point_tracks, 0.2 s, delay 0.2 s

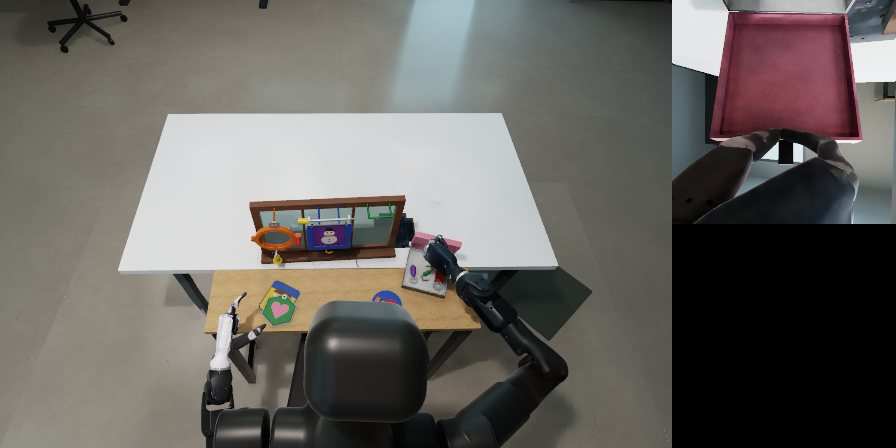R 316 61 1224, 26 -52 81, -96 -23 16, 0, tips 1 97 165, 2 123 176, -12 97 120, -32 101 120, -51 103 118. L -224 244 1096, 83 -42 36, -45 -89 -1, 90, tips -15 89 159, -17 189 156, 5 116 106, 20 117 104, 41 119 104. Camera 1200, 1 -56 -83
0: (436.1, 267.5, 1.127)
1: (441.3, 244.4, 1.223)
2: (434.8, 242.9, 1.226)
3: (0.001, 0.097, 0.165)
4: (0.002, 0.123, 0.176)
5: (-0.012, 0.097, 0.120)
6: (-0.032, 0.101, 0.120)
7: (-0.051, 0.103, 0.118)
10: (214.3, 334.7, 1.052)
11: (246.3, 294.4, 1.095)
12: (264.1, 329.9, 1.096)
13: (-0.015, 0.089, 0.159)
14: (-0.017, 0.189, 0.156)
15: (0.005, 0.116, 0.106)
16: (0.020, 0.117, 0.104)
17: (0.041, 0.119, 0.104)

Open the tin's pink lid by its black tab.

0: (438.8, 253.1, 1.135)
1: (443.5, 230.5, 1.229)
2: (437.0, 229.0, 1.232)
